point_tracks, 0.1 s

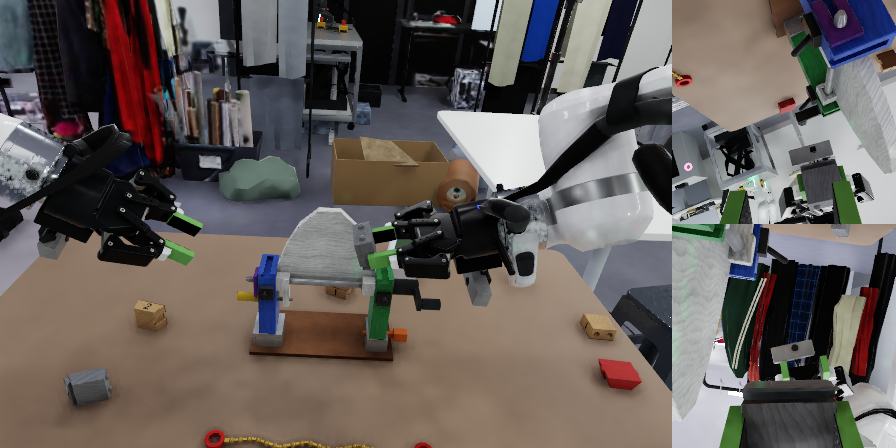R 55 34 663, -97 19 14, 1 63 -77, 44. L -195 22 622, 78 44 45, 2 -73 68, 45. Camera 593, 6 -87 -49
0: (461.9, 231.6, 0.646)
1: (373.8, 233.1, 0.688)
2: (377.3, 263.9, 0.638)
10: (95.4, 199.0, 0.568)
11: (193.0, 223.0, 0.644)
12: (181.6, 260.2, 0.600)

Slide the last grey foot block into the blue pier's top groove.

0: (467.6, 242.5, 0.649)
1: (381.2, 254.7, 0.676)
2: (382.7, 265.8, 0.657)
10: (73.4, 210.1, 0.564)
11: (169.9, 238.5, 0.645)
12: (158.3, 274.3, 0.599)
